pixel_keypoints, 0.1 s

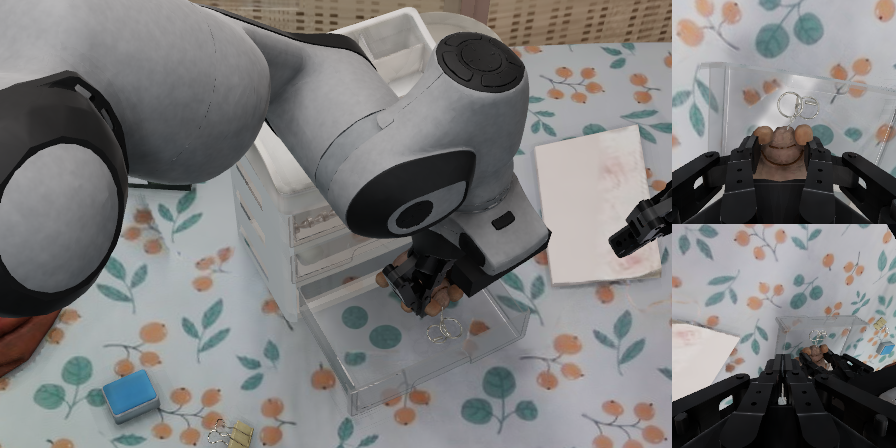R 265 13 971, -48 46 74, -75 22 -62, 2. L 102 66 1085, -2 58 82, -81 47 -35, 36. Camera 965, 0 -61 -79

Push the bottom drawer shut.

R854546517766626515755633519 L611468458590587467607571456
